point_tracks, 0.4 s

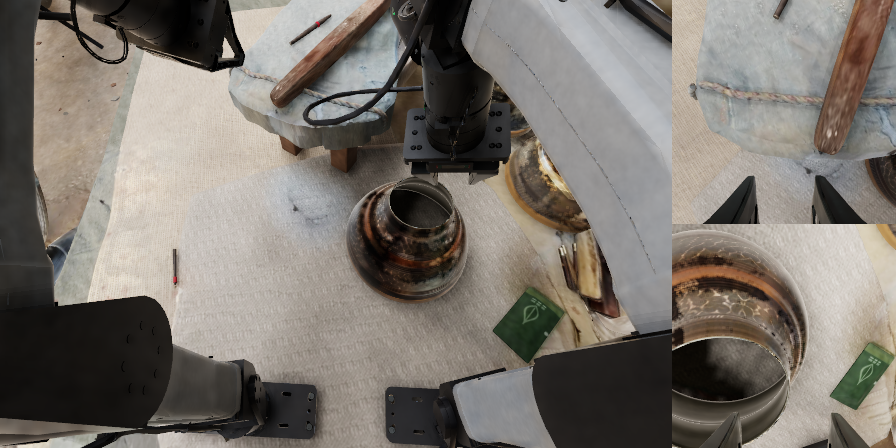R 147 -62 418, 28 38 88, 94 5 -32, 41. L -127 -196 378, 29 -10 95, 91 35 -24, 28. Camera 579, -3 -44 -90
0: (456.4, 109.7, 0.312)
1: (427.8, 174.6, 0.427)
2: (479.1, 174.7, 0.408)
10: (132.1, -7.8, 0.263)
11: (241.8, 56.6, 0.372)
12: (207.3, 47.2, 0.383)

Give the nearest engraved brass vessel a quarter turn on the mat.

0: (453.7, 112.7, 0.315)
1: (428.6, 177.9, 0.430)
2: (479.2, 176.9, 0.409)
10: (62.2, 22.2, 0.224)
11: (194.9, 81.7, 0.339)
12: (152.7, 75.6, 0.345)
